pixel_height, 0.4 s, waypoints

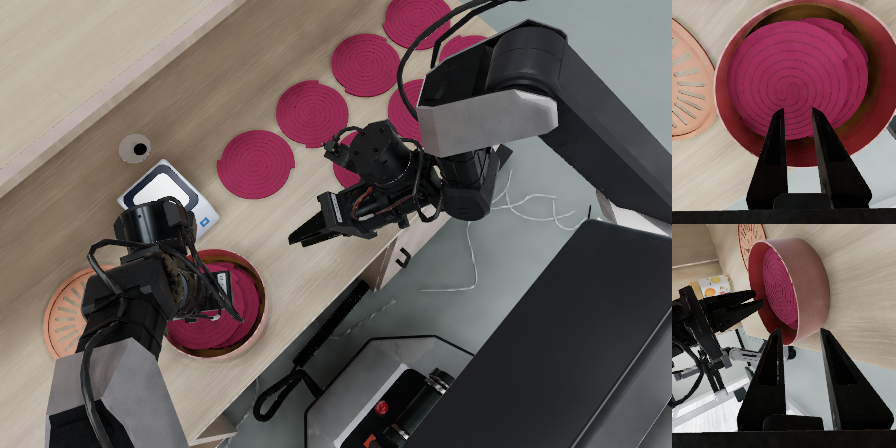R -45 752 229, -83 52 -21, 51 85 13, 26. L -186 774 149, -2 99 14, 99 0 12, 18. Camera 856, 0 95 31, 100 0 0

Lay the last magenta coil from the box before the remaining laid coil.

R281262101499505503499 L151306073499499500499
